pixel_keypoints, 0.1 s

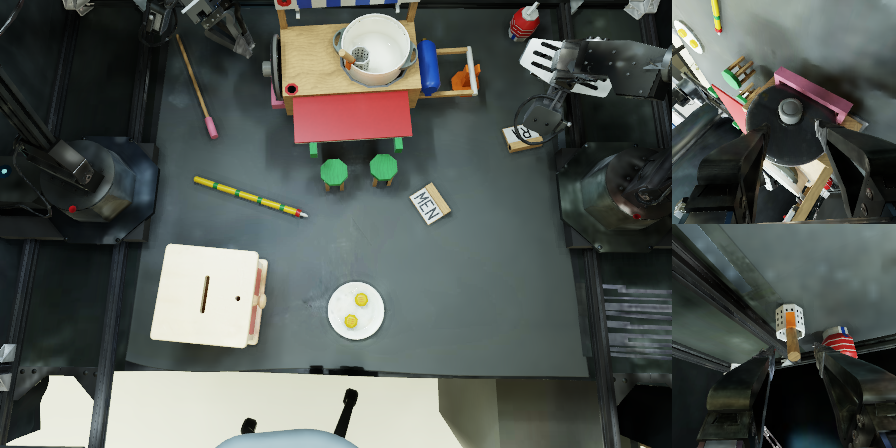R 402 -286 820, 22 -24 95, -90 -42 10, 33. L -155 -309 782, 53 66 52, -3 -61 79, 39. Camera 818, -1 -22 -97

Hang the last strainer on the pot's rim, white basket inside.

R735260511731278509702260509 L365144500414229503410245497
